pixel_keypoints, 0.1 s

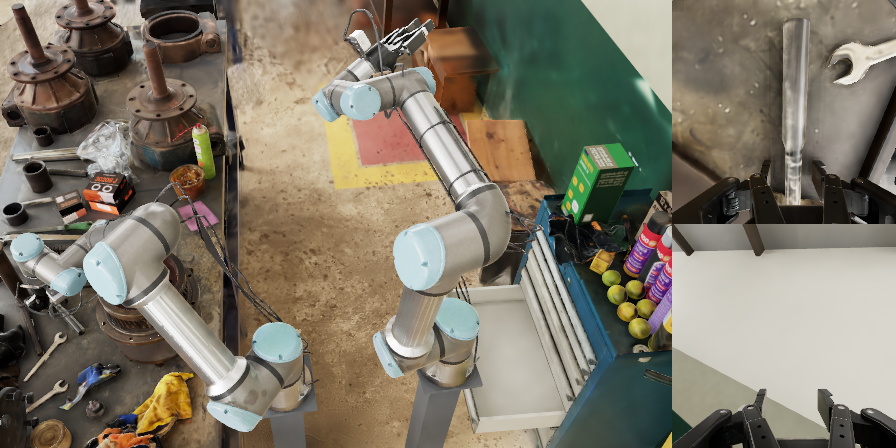R 207 -471 1437, 75 -65 9, 38 31 -87, 56. L -815 234 1774, -13 58 81, -68 53 -50, 47. Camera 2138, 0 -68 -73

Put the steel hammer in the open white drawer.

R549250500578202502596204498 L212588498213628500232610497
